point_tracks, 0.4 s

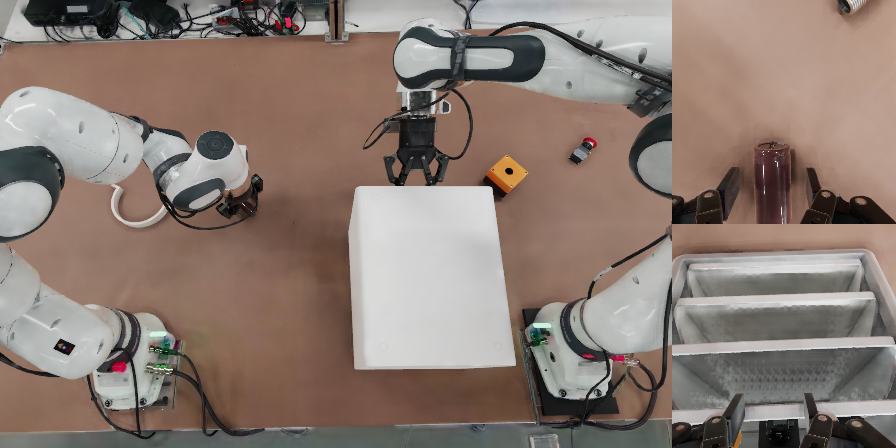R 177 -60 888, 3 95 30, 100 -3 -1, 50. L -252 -50 1117, -6 29 95, 70 -67 25, 55. Camera 1038, -2 -36 -93
0: (417.2, 142.3, 0.852)
1: (399.8, 197.4, 0.888)
2: (431.1, 196.5, 0.887)
10: (238.6, 190.2, 1.002)
11: (256.2, 197.5, 1.126)
12: (236.1, 215.2, 1.107)

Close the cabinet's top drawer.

0: (414.5, 145.1, 0.883)
1: (398.8, 199.1, 0.911)
2: (429.6, 197.9, 0.910)
10: (238.7, 190.3, 1.002)
11: (249.0, 203.9, 1.119)
12: (243.6, 208.7, 1.114)
